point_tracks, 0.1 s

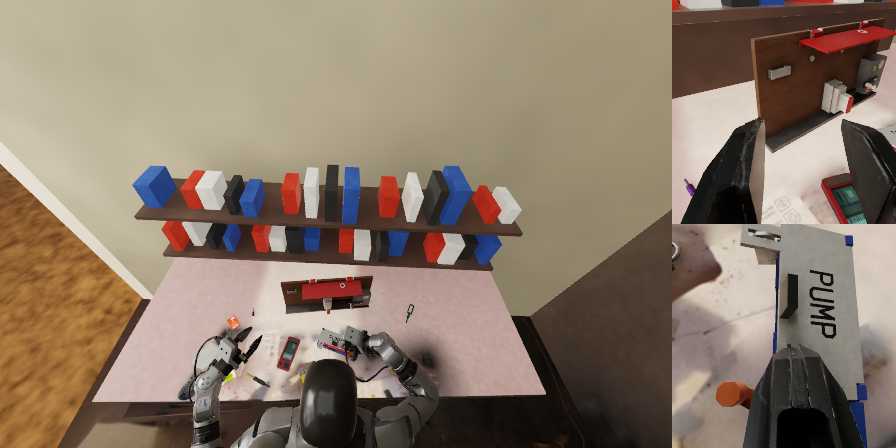R 31 442 920, -69 35 63, 30 -66 69, 0. L -262 354 818, 55 -55 63, 83 41 -37, 42. Camera 1021, 3 -70 -72
0: (370.5, 344.5, 0.844)
1: (343.9, 348.9, 0.913)
2: (345.4, 343.4, 0.927)
10: (223.8, 367.7, 0.743)
11: (261.5, 339.4, 0.807)
12: (247.8, 328.5, 0.830)

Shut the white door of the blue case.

0: (370.1, 346.6, 0.849)
1: (343.7, 350.7, 0.918)
2: (345.3, 345.2, 0.931)
10: (223.7, 367.6, 0.743)
11: (261.4, 339.3, 0.807)
12: (247.8, 328.5, 0.829)
